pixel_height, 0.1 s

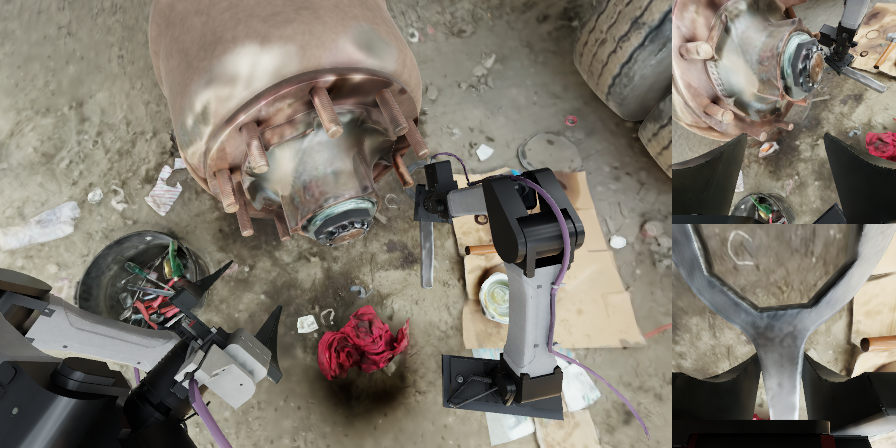R 224 876 339, 0 92 40, 100 3 -8, 42. L -128 410 57, 55 25 79, 65 47 -60, 87. Camera 1042, -4 94 34, 100 4 0

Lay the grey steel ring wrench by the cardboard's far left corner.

R418212139491490501458 L252291633500500500501
